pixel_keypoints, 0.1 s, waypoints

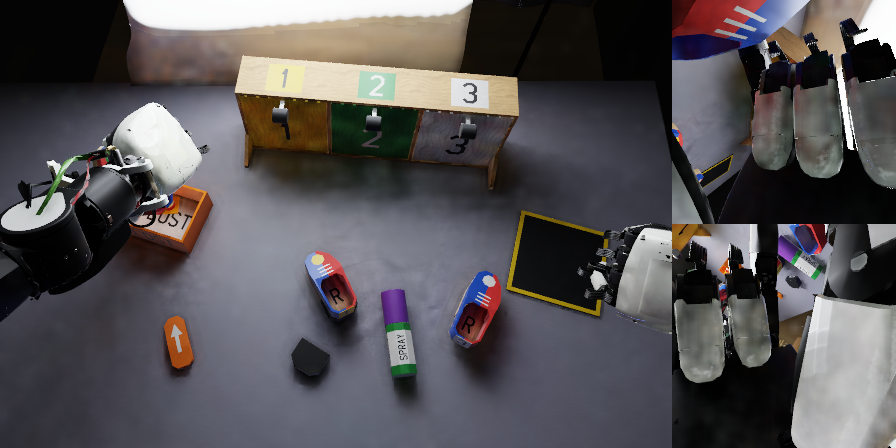R 333 62 587, 0 41 91, 92 36 -16, 47, tips 39 107 69, 43 36 75, 22 73 5, 37 71 -9, 48 71 -25. L -250 -50 674, -1 47 88, 50 -76 42, 40, tips 44 -104 71, 44 -38 74, 22 -72 11, 34 -72 -3, 47 -70 -18. Camera 726, 0 -40 -92

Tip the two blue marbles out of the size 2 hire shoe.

R861522502770567501826598503t500501500i500499500 L277339554300409539282441547t500500500
